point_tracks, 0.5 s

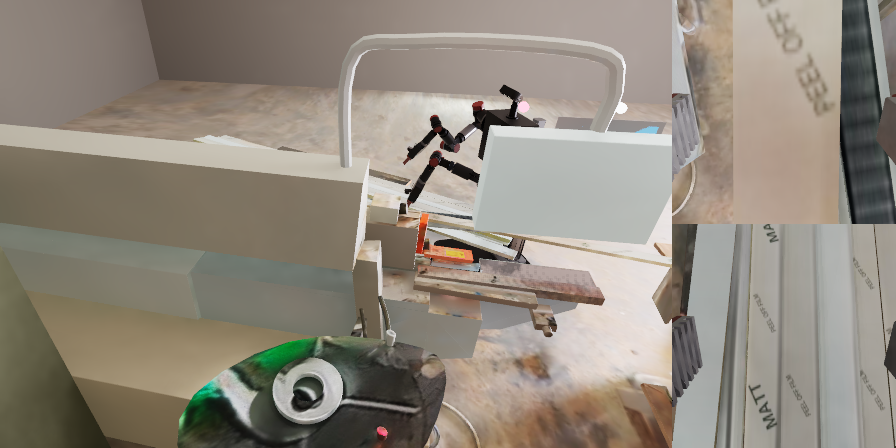R 451 -401 2573, -47 52 71, 57 -44 70, 70. L 393 -108 2233, -34 70 63, 36 -52 77, 69. Camera 1412, 0 -84 -55
0: (419.4, 148.0, 2.488)
1: (404.5, 162.8, 2.542)
2: (410.8, 158.0, 2.604)
10: (418.1, 187.6, 2.157)
11: (409.7, 200.3, 2.267)
12: (406.0, 208.2, 2.198)

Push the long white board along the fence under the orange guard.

0: (419.4, 147.9, 2.487)
1: (404.4, 162.8, 2.542)
2: (410.8, 158.0, 2.604)
10: (416.6, 188.5, 2.166)
11: (408.2, 201.1, 2.276)
12: (404.4, 208.9, 2.206)
